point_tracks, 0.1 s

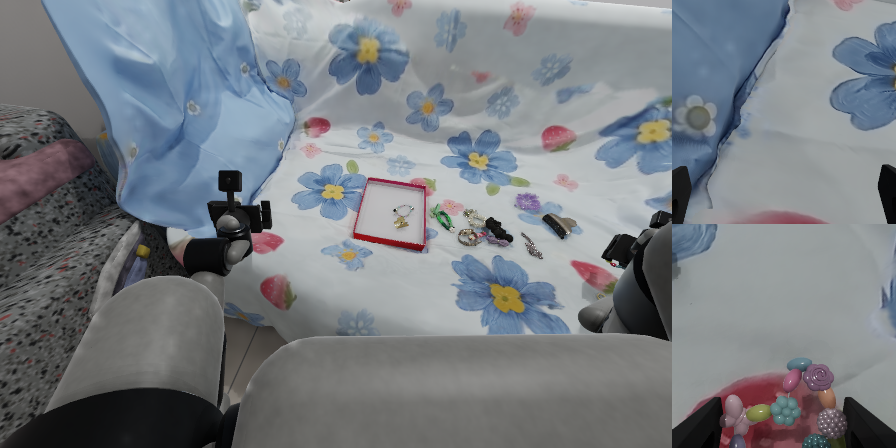R 735 87 660, 42 16 89, 77 47 -44, 56. L -219 -46 644, -2 -42 91, 100 -1 2, 89. Base. Camera 617, 1 -69 -72
0: (653.1, 255.4, 0.553)
1: (602.9, 250.1, 0.677)
2: (640.1, 265.6, 0.644)
10: (232.3, 225.9, 0.535)
11: (270.7, 205.6, 0.645)
12: (227.1, 205.8, 0.643)
base: (0.000, 0.000, 0.000)

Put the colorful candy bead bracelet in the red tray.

0: (653.4, 255.1, 0.551)
1: (612.4, 254.4, 0.666)
2: (629.6, 261.6, 0.650)
10: (232.4, 226.0, 0.535)
11: (270.7, 205.7, 0.645)
12: (227.1, 205.8, 0.643)
